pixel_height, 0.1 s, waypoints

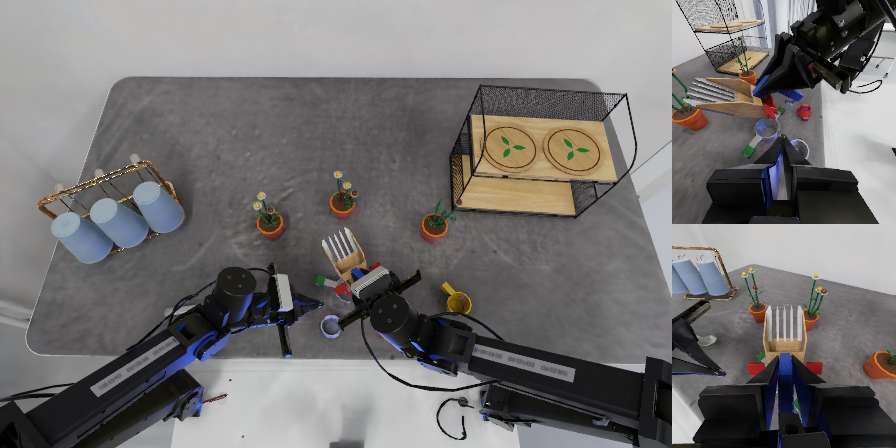R 39 749 226, -44 52 73, 86 1 51, 14. L -44 770 177, 85 48 20, 22 0 -97, 0. Camera 887, -1 91 41, 100 1 0

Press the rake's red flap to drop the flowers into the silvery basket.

R354279132504499503486 L316305121500501499500
